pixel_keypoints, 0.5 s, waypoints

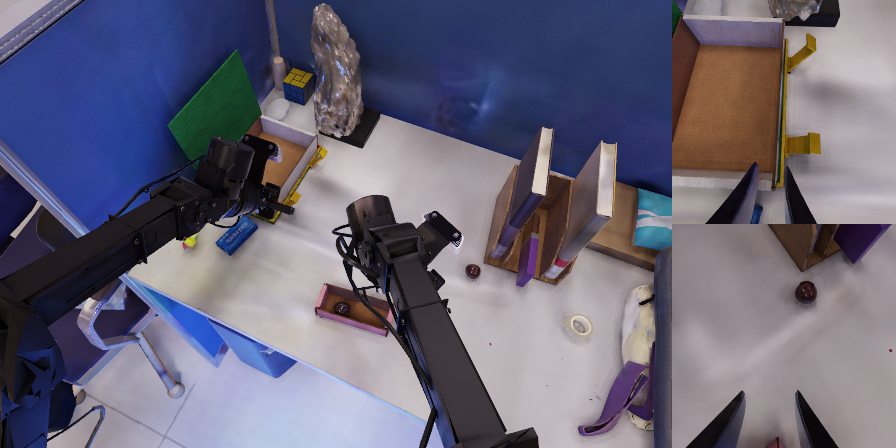R 141 86 732, 46 18 87, 60 66 -46, 37. L -129 -60 805, 28 -17 94, 91 34 -21, 21. Camera 747, 0 -51 -86

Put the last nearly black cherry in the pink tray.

R582552542609541519626588513 L400463500442458500421446501
